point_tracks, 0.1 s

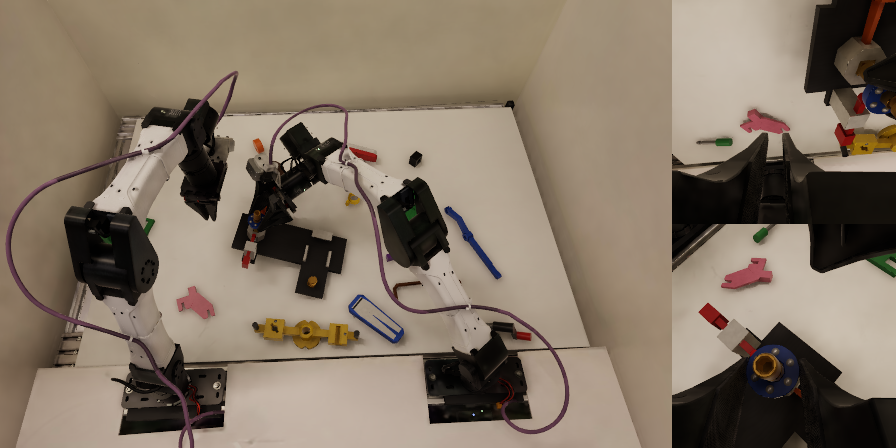R -176 -11 960, -82 57 -3, -53 -74 42, 40. L -270 -24 932, 3 45 89, 99 11 -9, 12. Camera 945, -1 -51 -86
0: (301.1, 188.5, 0.964)
1: (262.8, 229.2, 0.948)
2: (250.6, 209.6, 0.973)
10: (192.6, 183.2, 0.825)
11: (217.9, 213.7, 0.930)
12: (203.5, 212.0, 0.933)

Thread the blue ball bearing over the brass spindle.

0: (297.1, 187.3, 0.961)
1: (257.1, 225.6, 0.949)
2: (248.2, 210.6, 0.970)
10: (192.7, 183.1, 0.825)
11: (218.0, 213.7, 0.930)
12: (203.6, 212.0, 0.933)
